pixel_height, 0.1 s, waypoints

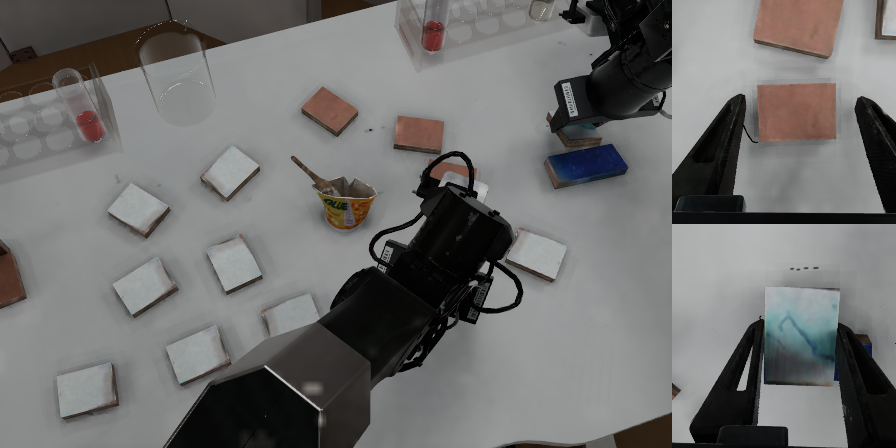R 273 691 467, -15 97 19, 97 11 19, 40. L 109 697 290, 27 81 51, 91 -5 -41, 68. Camera 741, 0 90 44, 100 0 0

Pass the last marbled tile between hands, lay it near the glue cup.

R559080131502513535460 L425202119517507476501
